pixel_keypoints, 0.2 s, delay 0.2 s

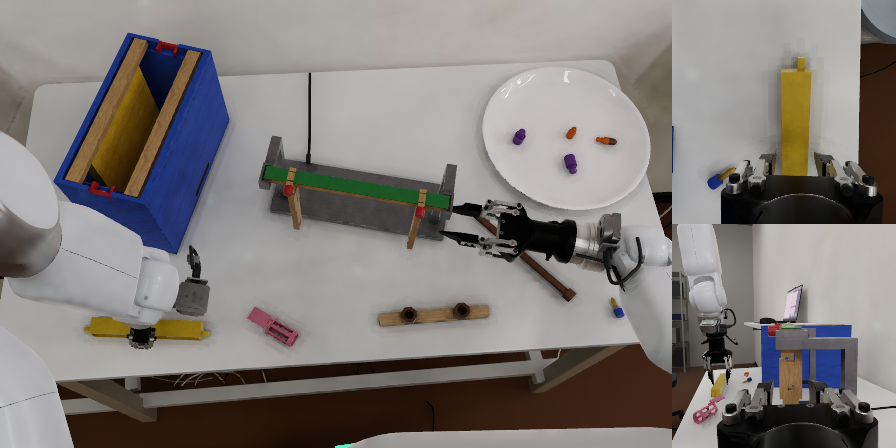R 177 -4 1015, -98 -17 8, 19 -90 40, 42. L -321 176 1087, -27 38 89, -4 92 -40, 46. Camera 1081, 0 -40 -91

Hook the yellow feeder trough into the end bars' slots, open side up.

R687515500609522500614470500 L311628501309681502314630500
